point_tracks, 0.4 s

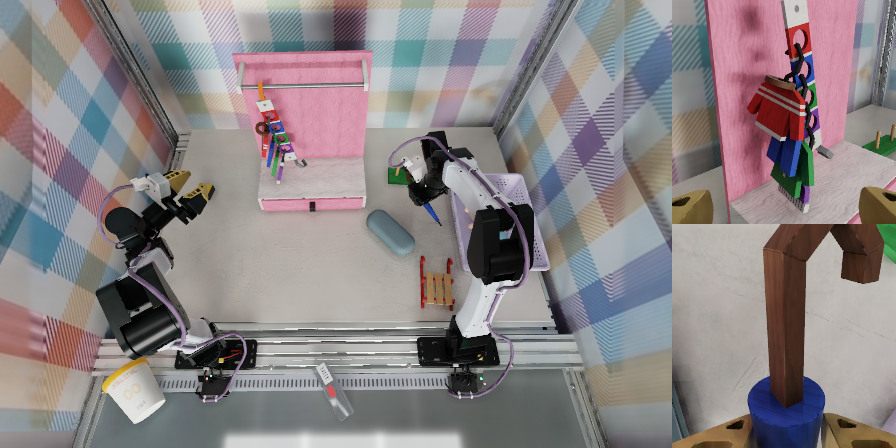R 246 -80 1016, -3 24 97, 85 -51 15, 23. L -335 -100 837, 63 -71 30, 77 55 -33, 57. Camera 954, -1 -50 -87
0: (433.9, 181.6, 0.899)
1: (415.4, 200.1, 1.012)
2: (427.5, 192.6, 1.019)
10: (155.0, 217.7, 0.802)
11: (205.4, 190.2, 0.825)
12: (184.6, 173.8, 0.850)

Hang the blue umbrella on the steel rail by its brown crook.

0: (426.8, 184.5, 0.849)
1: (398.6, 191.3, 0.959)
2: (403.9, 187.3, 0.964)
10: (155.1, 217.7, 0.802)
11: (205.4, 190.3, 0.825)
12: (184.8, 173.9, 0.850)
